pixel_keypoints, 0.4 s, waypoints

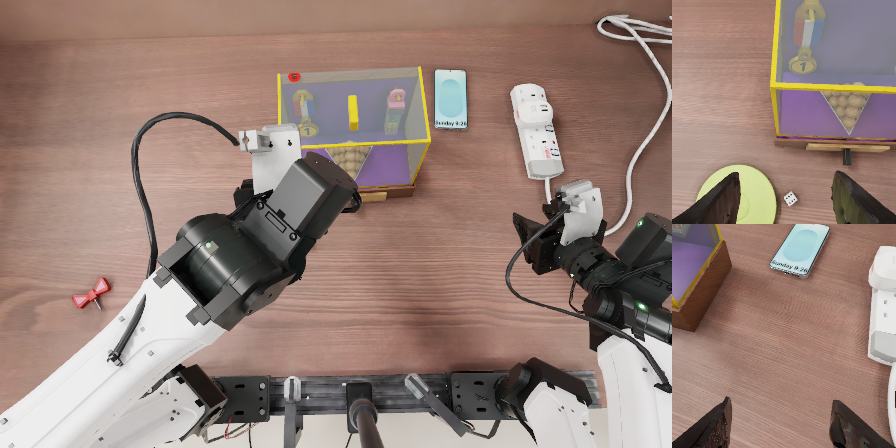R 311 -12 668, -25 -56 79, 95 -29 10, 44. L -67 -53 564, -6 -45 89, 100 -9 2, 45. Camera 785, -1 -30 -95

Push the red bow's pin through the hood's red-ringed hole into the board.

R749560500674498500714479500 L326518573384490580330517582
